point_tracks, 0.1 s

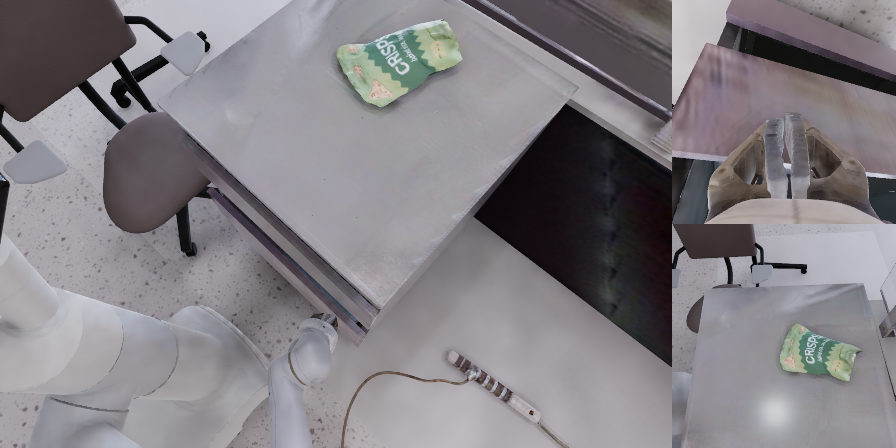R -17 247 1066, 20 -14 97, -92 -36 13, 0. Camera 676, 0 -36 -93
0: (318.6, 336.6, 0.949)
1: (332.9, 319.6, 1.064)
2: (325.9, 316.6, 1.067)

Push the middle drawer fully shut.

0: (321.6, 332.1, 0.952)
1: (335.6, 315.1, 1.067)
2: (328.6, 312.2, 1.069)
